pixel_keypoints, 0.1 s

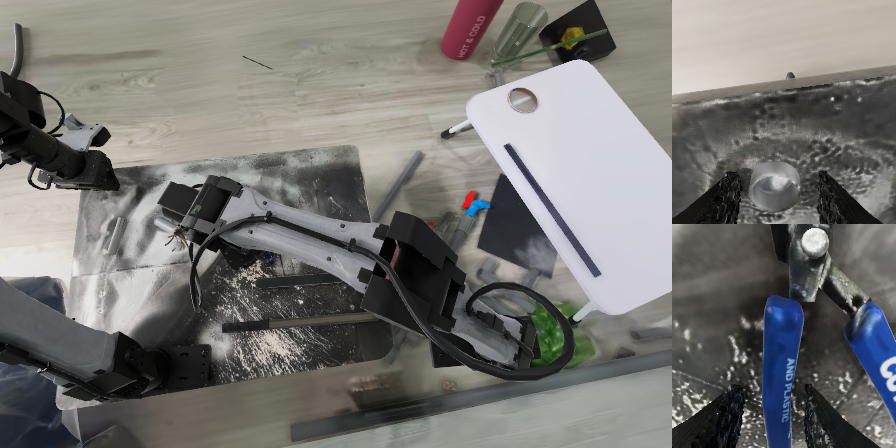R -153 50 600, -3 27 96, 81 -56 18, 32. L -487 -82 625, -2 27 96, 100 2 2, 39. Camera 609, 4 -27 -96

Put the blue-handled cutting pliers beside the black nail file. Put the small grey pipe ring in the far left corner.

R406508455411544462437518464 L209392458279437466247436465
